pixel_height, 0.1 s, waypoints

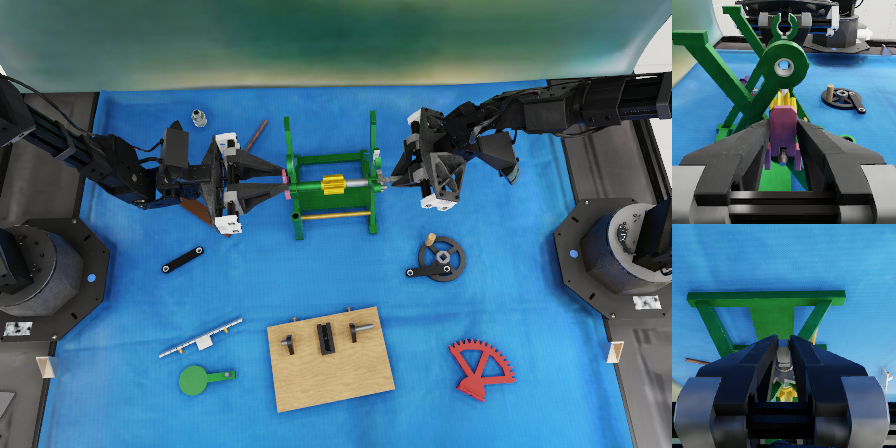R 107 685 342, -48 88 -4, 8 0 -100, 8. L -89 651 326, 100 0 9, 9 -1 -100, 19. Camera 771, 0 93 36, 100 0 0

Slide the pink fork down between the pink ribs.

R399178088500501501492 L279178121501500500486
